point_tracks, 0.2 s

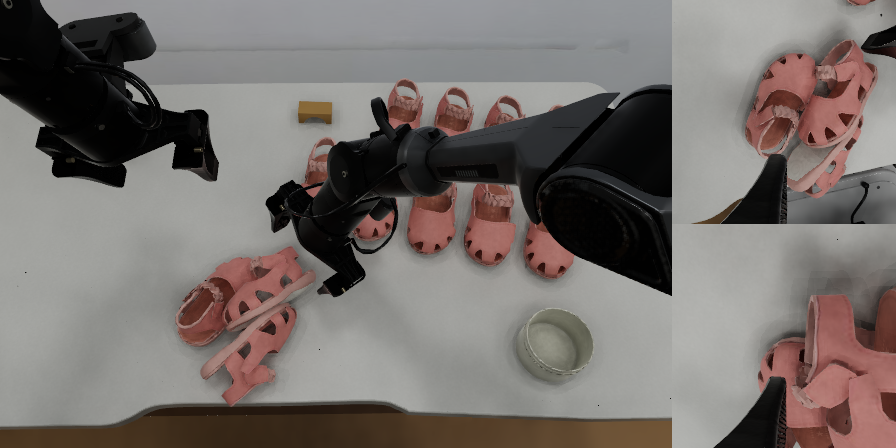R -42 41 693, -33 43 84, 59 79 -17, 96. L -169 -53 513, 23 33 92, 97 -4 -23, 94. Camera 712, 0 -52 -86
0: (333.6, 214.4, 0.592)
1: (278.5, 220.4, 0.703)
2: (330.2, 290.8, 0.683)
10: (78.4, 102.7, 0.403)
11: (216.1, 165.5, 0.500)
12: (110.4, 173.1, 0.526)

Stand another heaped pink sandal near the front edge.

0: (331.6, 218.9, 0.603)
1: (277.1, 222.9, 0.714)
2: (327.4, 293.5, 0.694)
10: (78.4, 102.7, 0.403)
11: (216.4, 165.5, 0.500)
12: (110.2, 173.2, 0.526)
